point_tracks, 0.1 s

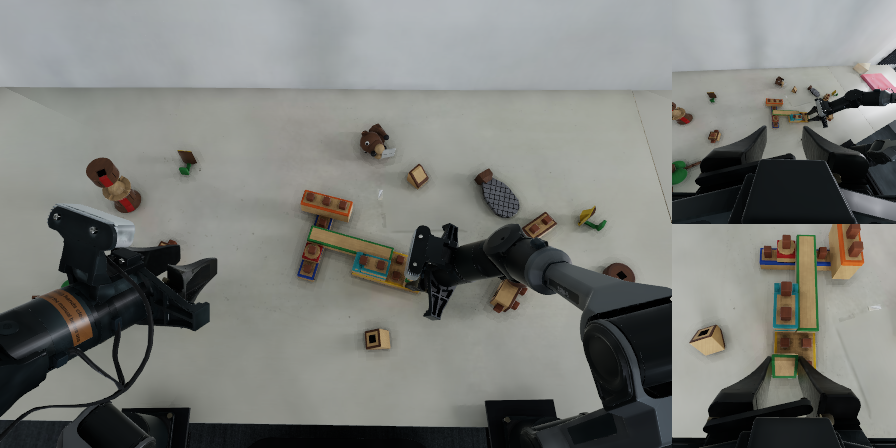R 140 92 838, -46 24 85, 28 -87 39, 31. L -159 41 512, 46 -29 84, 88 26 -40, 44. Camera 849, 0 -42 -91
0: (462.3, 265.1, 0.736)
1: (412.3, 289.4, 0.828)
2: (418.5, 263.1, 0.848)
10: (88.8, 311.1, 0.411)
11: (212.0, 270.9, 0.499)
12: (166.9, 253.8, 0.525)

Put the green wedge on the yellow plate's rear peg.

0: (462.2, 265.0, 0.736)
1: (414.1, 281.2, 0.834)
2: (416.5, 270.8, 0.842)
10: (88.8, 311.1, 0.411)
11: (212.2, 271.0, 0.499)
12: (166.7, 253.7, 0.525)
